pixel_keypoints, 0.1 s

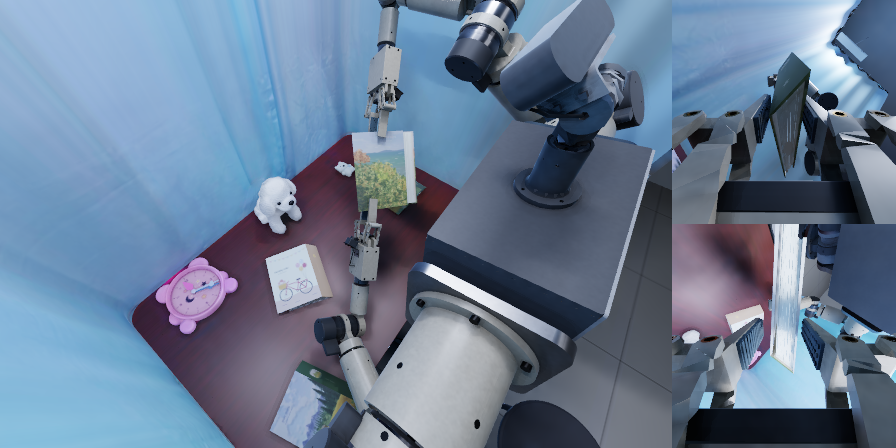R 99 -219 686, -10 99 9, 33 12 -94, 41. L 83 -49 700, 9 -99 -9, 32 11 -94, 30. Camera 821, 0 -56 -83

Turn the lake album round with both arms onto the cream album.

R547276497534358511550347483 L528542500535471521532470480
